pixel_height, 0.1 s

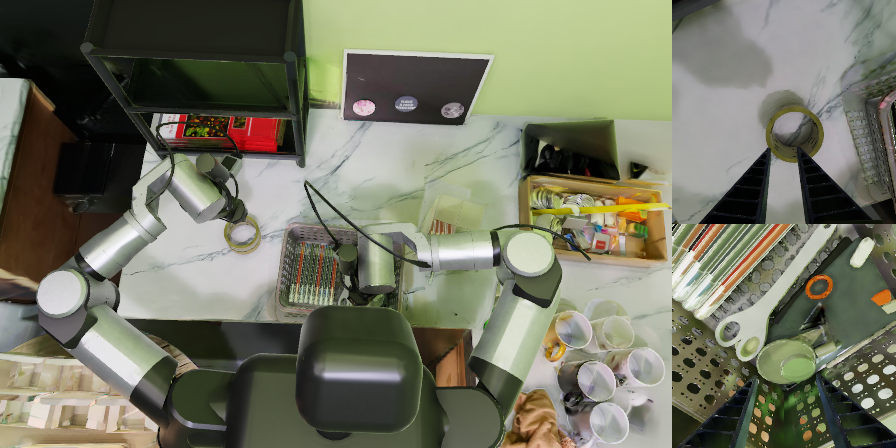R 105 1128 219, 0 100 0, 72 0 70, 58. L -232 1052 394, 9 97 23, 93 0 -36, 28. Camera 1186, 2 94 33, 100 -2 0

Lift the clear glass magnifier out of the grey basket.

R372293056500500500501 L231213135500500500501
